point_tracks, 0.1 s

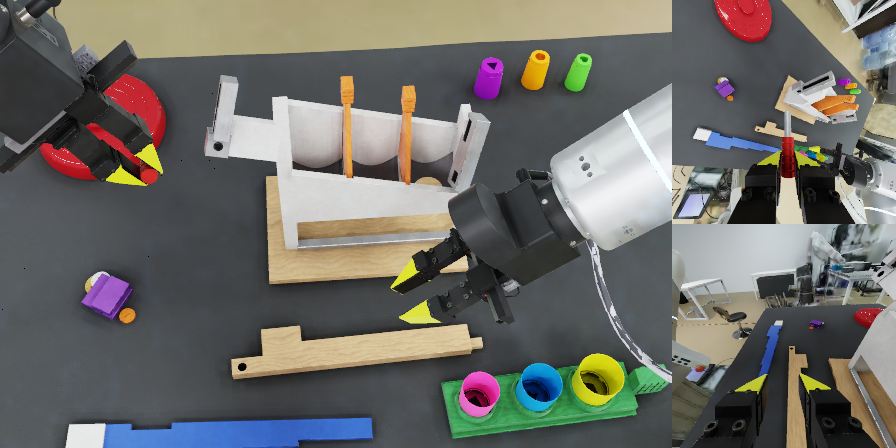R 76 76 759, -76 50 41, -20 -79 59, 31. L -161 -48 630, 48 43 77, 78 -61 -15, 13. Camera 842, 0 -52 -85
0: (515.3, 241.9, 0.710)
1: (418.6, 322.4, 0.745)
2: (405.7, 279.6, 0.774)
10: (27.6, 83.0, 0.538)
11: (157.1, 153.1, 0.627)
12: (127.2, 178.0, 0.632)

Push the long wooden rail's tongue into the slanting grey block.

0: (464.0, 284.0, 0.726)
1: (381.2, 368.3, 0.764)
2: (367.6, 325.8, 0.794)
10: (27.5, 83.3, 0.538)
11: (151.0, 158.2, 0.628)
12: (133.0, 173.2, 0.631)
